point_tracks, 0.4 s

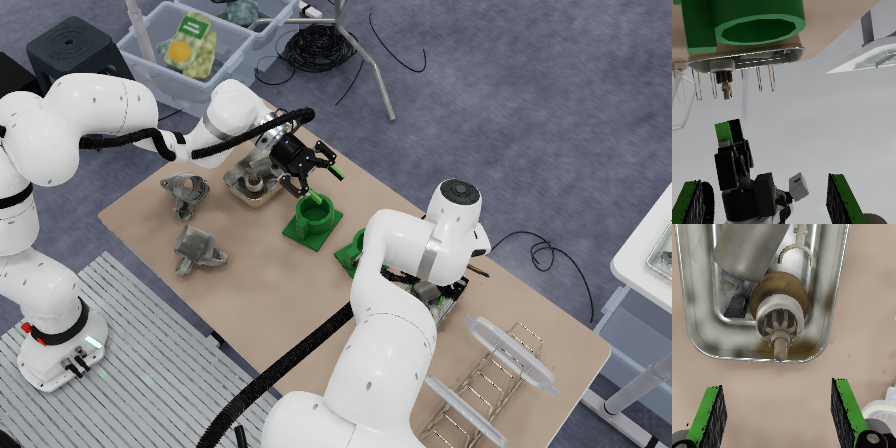R 197 148 1273, -4 59 80, 85 44 -28, 66. L -12 -82 1387, 75 67 -3, 64 -70 32, 76. Camera 1303, 0 -55 -83
0: (437.1, 262.3, 1.176)
1: (409.5, 283.1, 1.285)
2: (445.0, 301.9, 1.261)
10: (293.1, 155.4, 1.391)
11: (344.0, 175.4, 1.403)
12: (317.9, 203.2, 1.372)

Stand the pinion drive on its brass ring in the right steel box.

0: (433.9, 260.4, 1.139)
1: (401.1, 279.9, 1.251)
2: (448.3, 304.4, 1.219)
10: (293.1, 155.3, 1.391)
11: (343.9, 175.4, 1.403)
12: (317.9, 203.1, 1.372)
